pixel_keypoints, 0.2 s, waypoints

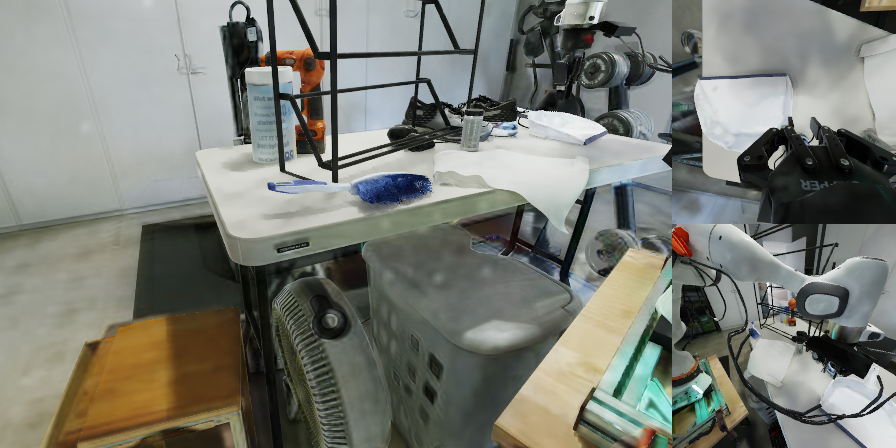R 626 -355 1009, 1 89 45, -77 29 -56, 35. Camera 253, -1 -90 -43

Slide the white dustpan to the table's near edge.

R735240516728310513719313513
